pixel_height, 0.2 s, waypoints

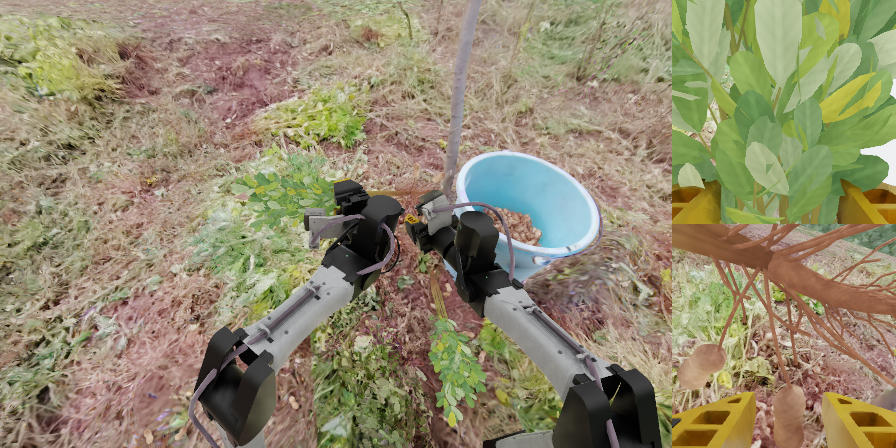R 189 550 561, -37 15 92, 88 -27 40, 33. L 5 492 554, -39 8 92, 1 -100 8, 50. Camera 876, 0 72 69, 100 0 0

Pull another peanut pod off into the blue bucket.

R418215326500500500493 L338197385500500500462
